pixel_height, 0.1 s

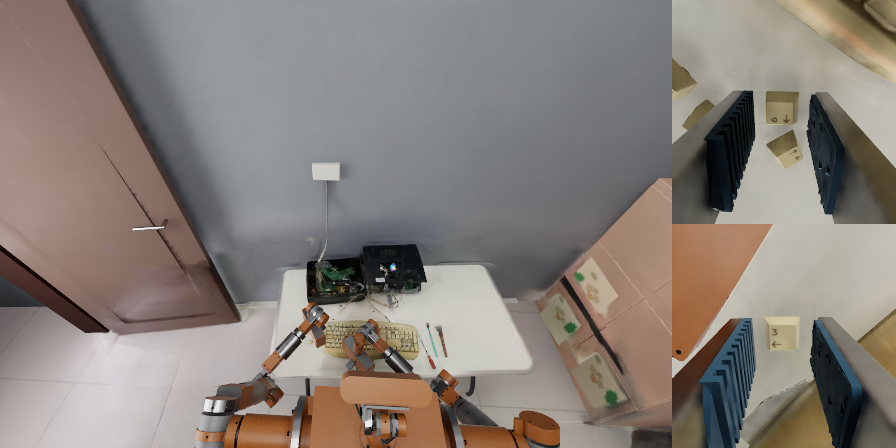R 85 1346 442, 0 100 0, -60 0 80, 25. L -105 1347 569, 0 100 0, 45 0 -89, 25. Camera 1374, 0 71 70, 100 0 0

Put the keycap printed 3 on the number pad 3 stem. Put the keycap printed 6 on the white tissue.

R356366027500500500501 L315338024500500500499
